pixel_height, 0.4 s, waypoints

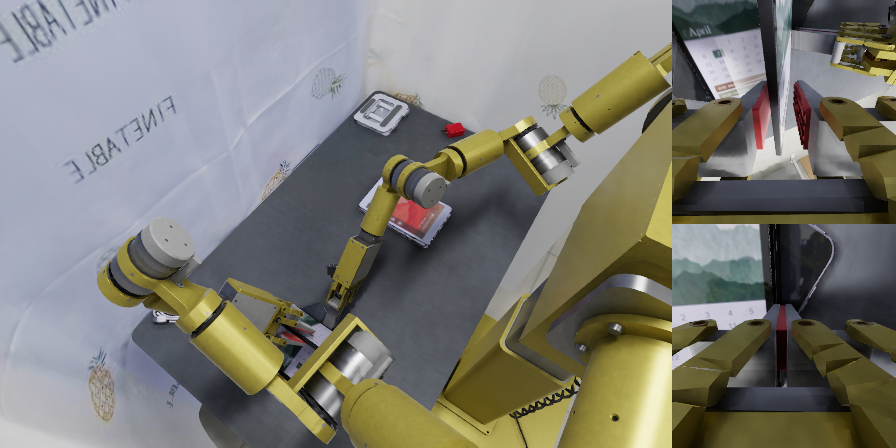R -13 853 309, -37 74 -56, 45 67 59, 0. L -64 749 244, 57 82 8, 52 -43 74, 18. Camera 876, 0 84 54, 100 0 0

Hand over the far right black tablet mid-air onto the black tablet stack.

R331320023500500500500 L298345108499500500514
